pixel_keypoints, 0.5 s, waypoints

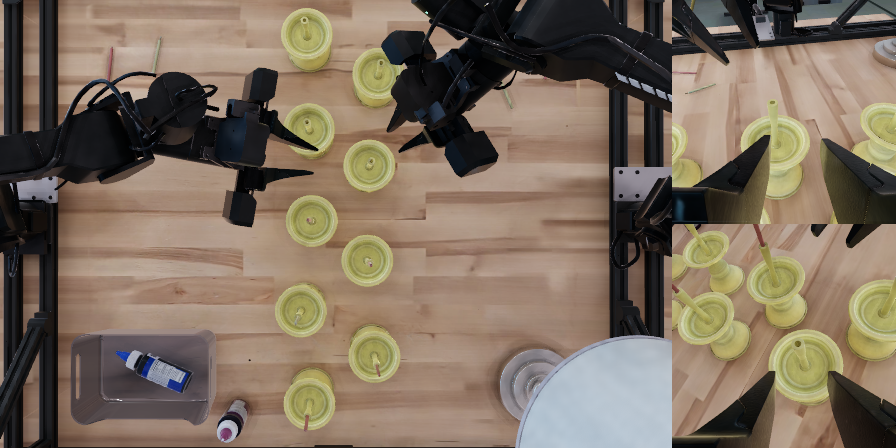R 82 -110 686, -54 45 71, -45 -87 20, 27. L -38 -81 694, 91 15 39, -17 99 3, 25. Camera 852, 0 0 -100

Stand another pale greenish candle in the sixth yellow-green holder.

R659269524597377527584324532 L394352497478422508488366508
